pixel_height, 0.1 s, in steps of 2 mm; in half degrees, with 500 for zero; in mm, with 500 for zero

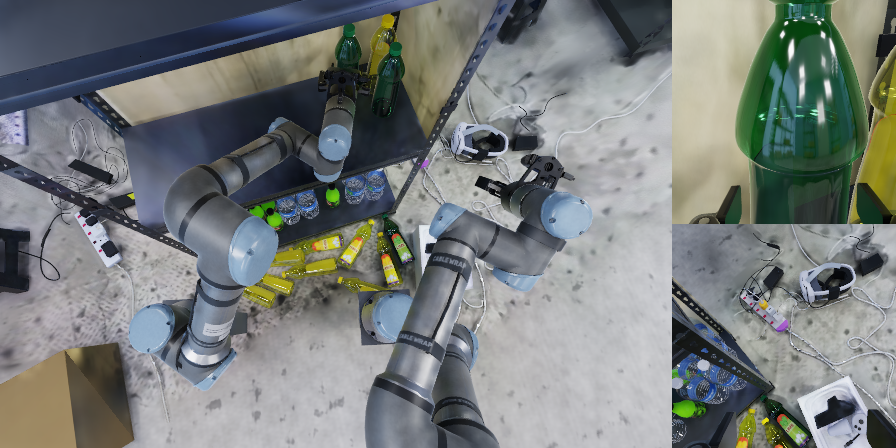R 413 836 317, 6 87 49, 92 14 -37, 87. L 32 838 689, 12 28 95, 99 -1 -12, 80. Camera 1677, 0 97 26, 100 0 0

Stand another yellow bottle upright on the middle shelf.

R497190420500500500499 L347071419500500500501
